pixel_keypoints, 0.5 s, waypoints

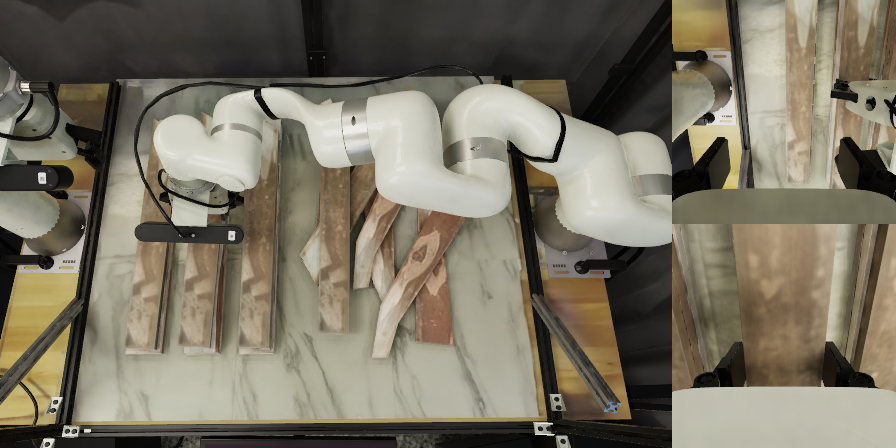R -260 -24 964, -12 34 93, -99 -4 -12, 61. L -407 -93 734, 1 34 94, 100 -1 0, 88. Camera 954, -1 -34 -94

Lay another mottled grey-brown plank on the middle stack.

R365451515397487514351485513 L188347500273409500199410500
